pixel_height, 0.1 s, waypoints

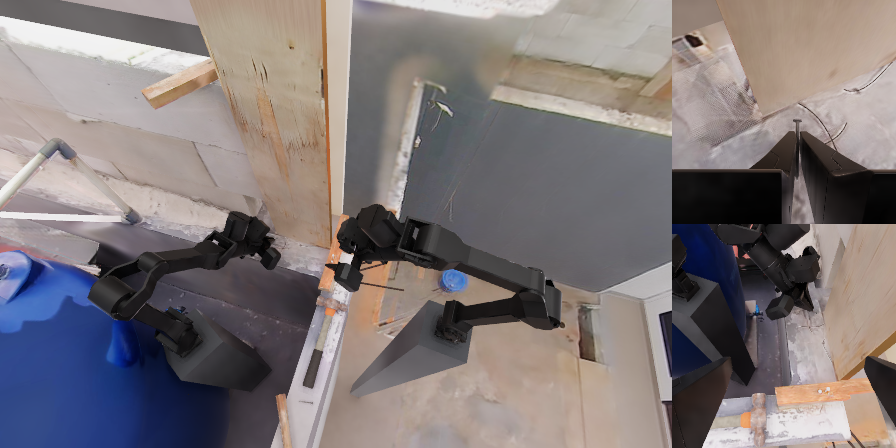R 7 689 320, -70 65 28, 36 -1 93, 86. L -203 934 464, 50 71 50, 71 0 -70, 2. Camera 975, 1 87 49, 100 -1 0

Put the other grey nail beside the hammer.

R337249287500500500500 L267247076499512501498
